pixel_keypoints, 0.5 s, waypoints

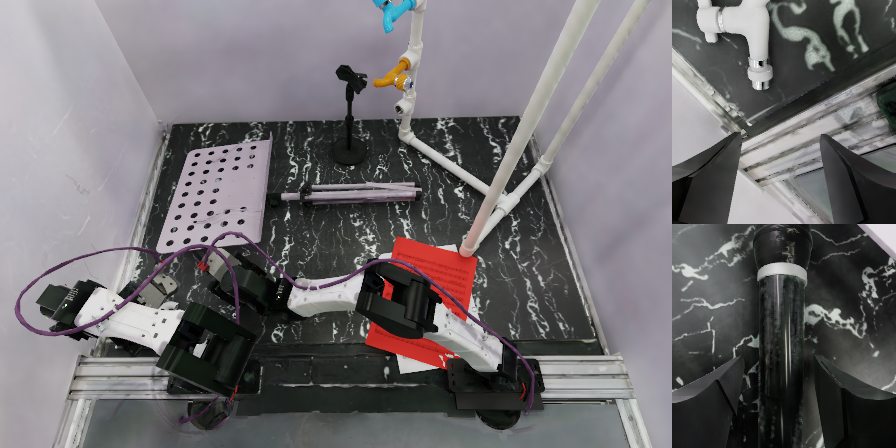R -250 133 1004, -66 -26 71, 57 -78 25, 53. L -424 227 873, 3 20 98, 77 62 -15, 58. Camera 949, -2 -52 -86

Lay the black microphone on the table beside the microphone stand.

R426609503392597504408565502 L270663500317678499289639501
